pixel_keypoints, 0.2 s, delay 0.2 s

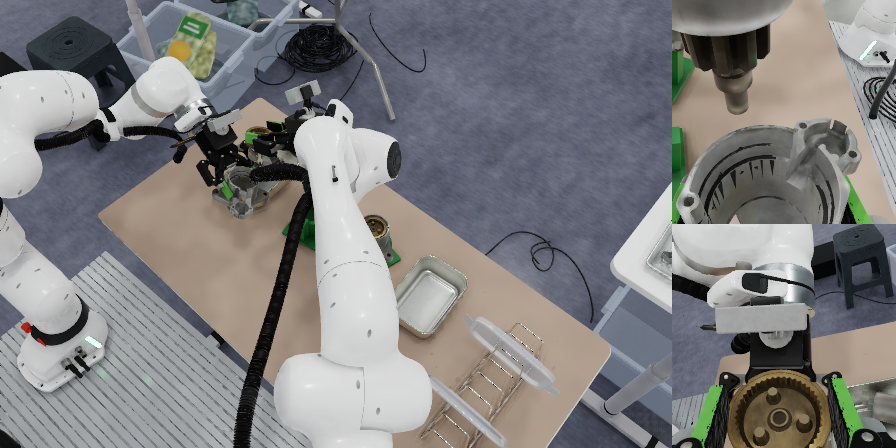R -162 -197 1264, -79 -24 57, 61 -46 64, 62. L -215 -82 1389, 53 85 3, -67 44 -59, 80. Camera 1303, 0 -55 -83

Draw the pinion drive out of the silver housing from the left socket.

R481380492434377510448369490 L353380509364454554383436532
